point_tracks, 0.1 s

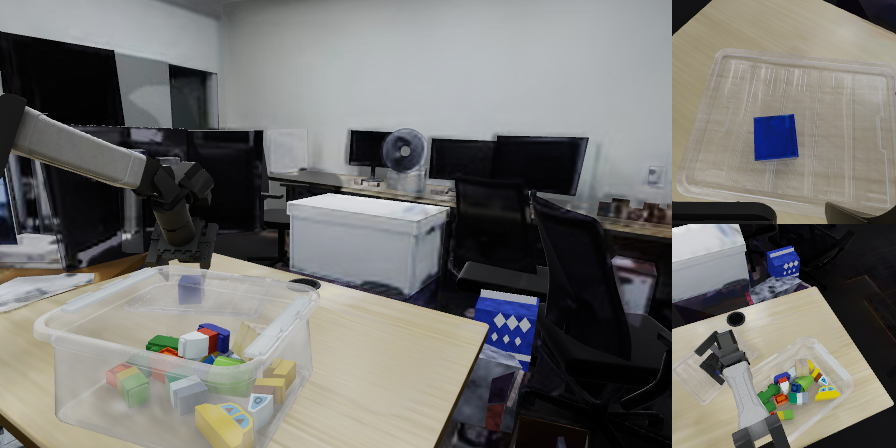R -315 111 831, -9 60 79, 100 4 8, 73. Camera 401, 3 -97 -23
0: (171.7, 244.7, 0.736)
1: (162.5, 276.3, 0.827)
2: (208.3, 277.6, 0.834)

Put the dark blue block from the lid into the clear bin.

0: (175.7, 242.9, 0.759)
1: (163.4, 273.5, 0.848)
2: (208.9, 272.4, 0.864)
